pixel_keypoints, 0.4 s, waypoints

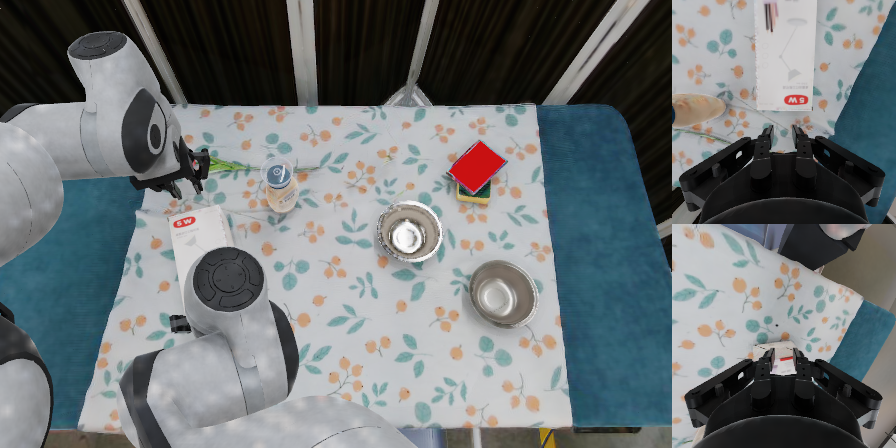R -206 164 713, -30 34 89, -92 15 -37, 30. L -286 -69 808, 2 47 89, -95 29 -13, 30. Camera 843, 1 -37 -93

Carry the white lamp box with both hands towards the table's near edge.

R390635539400644534369655532 L333407532343466528368455528
